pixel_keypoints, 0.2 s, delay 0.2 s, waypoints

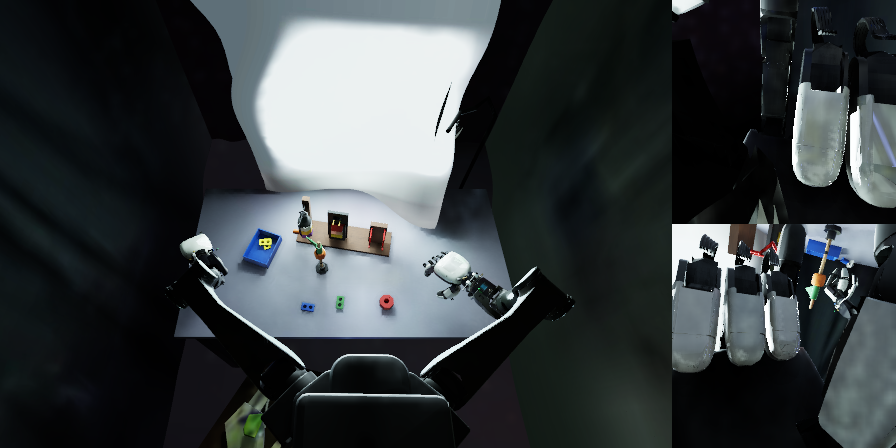R 319 191 1214, -66 54 52, 49 84 -25, 55, tips 42 116 75, 45 36 81, 22 79 11, 36 77 -2, 48 77 -19. L -435 125 1309, 22 22 95, -66 -68 31, 33, tips 19 -102 81, 20 -43 83, 16 -73 18, 32 -72 8, 49 -71 -4. Camera 1248, 0 -51 -86

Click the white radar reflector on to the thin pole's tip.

R628561500590571501605605499t500500500i500500500 L355549505370547506380565503t500500500i500499500
